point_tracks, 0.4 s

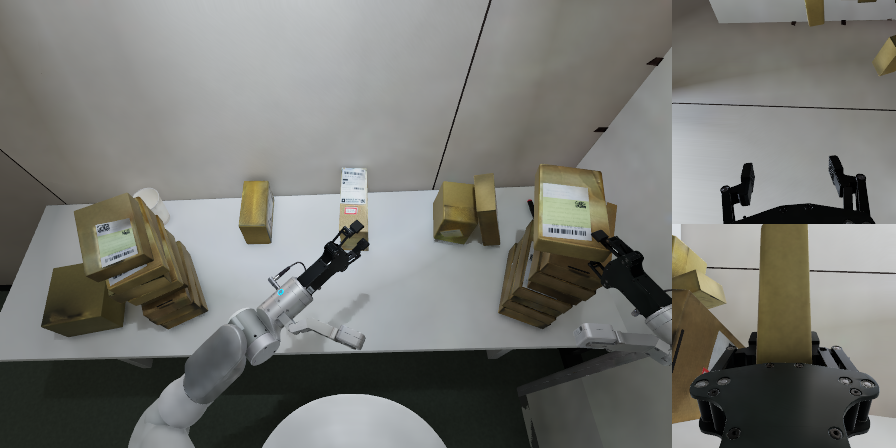R 462 40 673, -32 -72 62, -11 -62 -78, 38. L 42 25 704, 73 -66 16, 20 44 87, 70. Camera 1030, -4 -50 -87
0: (653.4, 304.1, 0.599)
1: (590.3, 255.5, 0.695)
2: (604.1, 236.7, 0.650)
10: (310.1, 281.9, 0.685)
11: (361.9, 247.1, 0.744)
12: (354.6, 227.0, 0.665)

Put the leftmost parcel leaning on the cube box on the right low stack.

0: (666.5, 311.4, 0.601)
1: (610.2, 254.2, 0.681)
2: (615.7, 248.0, 0.666)
10: (310.2, 281.9, 0.684)
11: (361.9, 247.2, 0.744)
12: (354.6, 226.9, 0.665)
